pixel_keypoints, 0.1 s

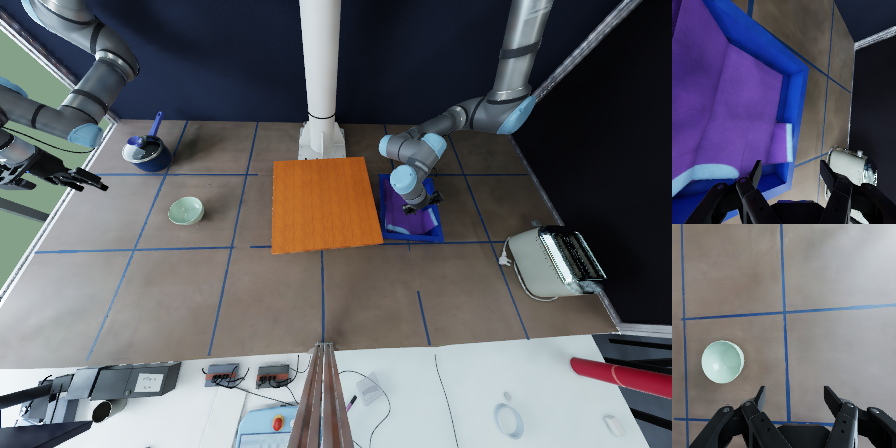R -876 -125 683, 1 40 92, -100 1 1, 87. L 384 -64 802, 60 23 77, 79 -36 -50, 88. Camera 815, 5 -41 -91

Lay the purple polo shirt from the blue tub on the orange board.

L582464500601471504578484496
